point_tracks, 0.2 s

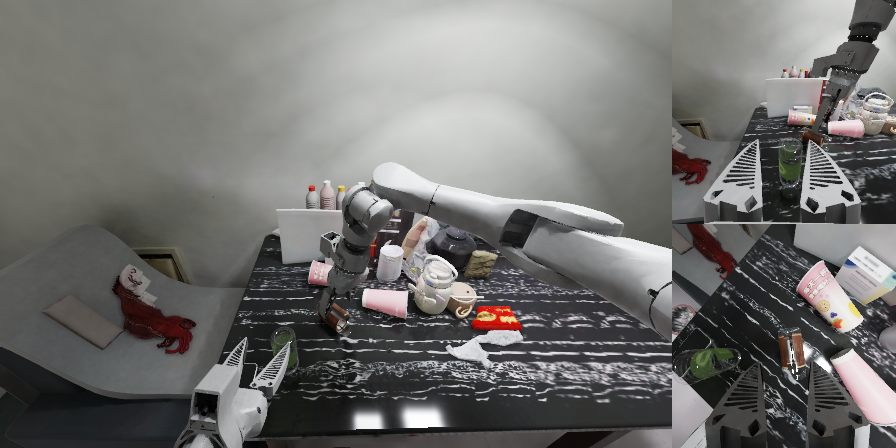R 2 225 686, -17 77 62, 76 -30 58, 84. L -150 264 524, 10 -22 97, 99 6 -9, 83. Base. Camera 676, 0 -84 -54
0: (345.0, 277.5, 0.612)
1: (322.0, 314.2, 0.656)
2: (350.4, 295.9, 0.717)
10: (238.1, 398.6, 0.408)
11: (289.2, 350.3, 0.520)
12: (242.2, 345.1, 0.529)
base: (0.000, 0.000, 0.000)

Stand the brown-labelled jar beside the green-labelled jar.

0: (332.5, 279.7, 0.627)
1: (319.1, 317.7, 0.676)
2: (345.9, 294.4, 0.732)
10: (238.1, 398.7, 0.408)
11: (289.6, 350.2, 0.519)
12: (241.8, 345.0, 0.529)
